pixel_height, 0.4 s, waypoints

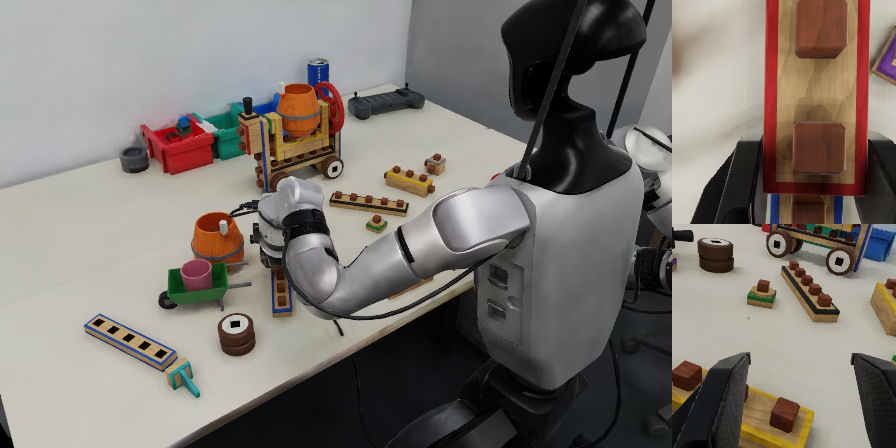R 273 558 818, -87 5 49, 48 -15 86, 44. L -96 599 755, -6 87 49, 99 0 11, 31. Camera 625, 0 57 82, 100 0 0

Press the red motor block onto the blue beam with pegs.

R491223067500500500501 L281264023500500499514
